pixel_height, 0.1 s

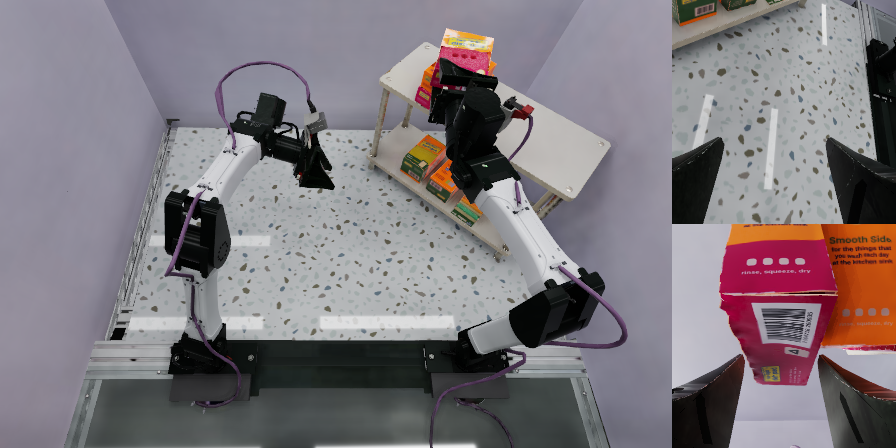R 230 511 618, 13 2 99, 1 100 -2, 59. L 5 737 533, 94 34 -5, 8 -38 -92, 86. Camera 962, 3 88 48, 100 -3 0

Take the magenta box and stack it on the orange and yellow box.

R442077452500500500494 L329175226500500500501
